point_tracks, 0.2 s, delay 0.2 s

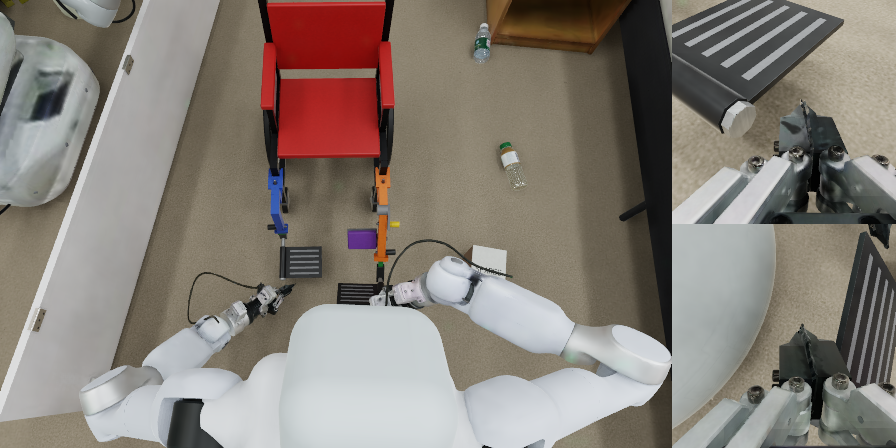R 86 237 1187, -54 39 74, -22 -92 32, 0. L -131 191 1398, 72 -38 58, 61 74 -28, 0. Camera 1440, 0 -35 -94
0: (397.8, 301.7, 1.098)
1: (369.4, 317.4, 1.184)
2: (367.5, 310.0, 1.191)
10: (262.6, 303.8, 1.328)
11: (295.9, 287.8, 1.395)
12: (292.2, 282.8, 1.400)

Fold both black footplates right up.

0: (385.3, 304.6, 1.128)
1: (358.7, 319.7, 1.214)
2: (357.0, 312.4, 1.221)
10: (275.1, 295.3, 1.356)
11: (307.2, 280.1, 1.423)
12: (303.5, 275.2, 1.429)
